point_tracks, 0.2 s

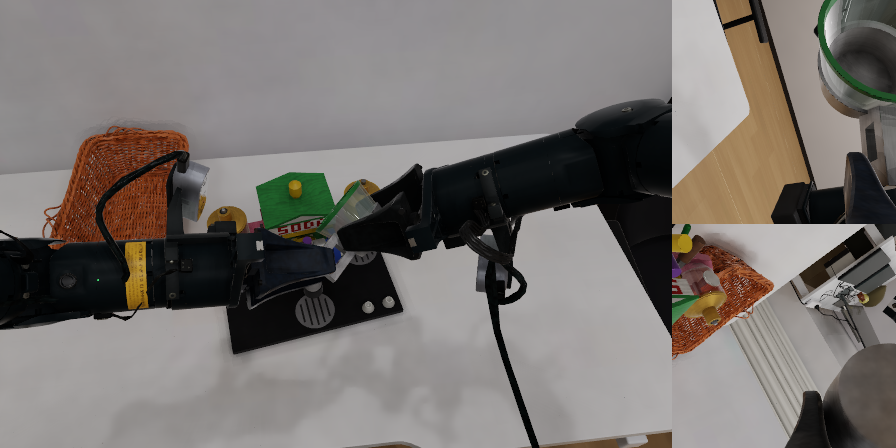R 26 -1 458, -87 24 43, -30 43 -85, 54. L -19 37 434, 94 -3 34, 31 -34 -89, 22. Camera 695, 0 -60 -80
0: (490.0, 189.5, 0.406)
1: (372.6, 207.9, 0.489)
2: (352.5, 241.3, 0.426)
10: (175.7, 273.4, 0.393)
11: (322.2, 259.0, 0.415)
12: (309.3, 271.2, 0.453)

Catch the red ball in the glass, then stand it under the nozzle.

0: (489.7, 189.5, 0.406)
1: (367.3, 216.3, 0.472)
2: (358.5, 231.0, 0.444)
10: (182.6, 268.3, 0.394)
11: (328.0, 252.8, 0.417)
12: (314.6, 264.5, 0.454)
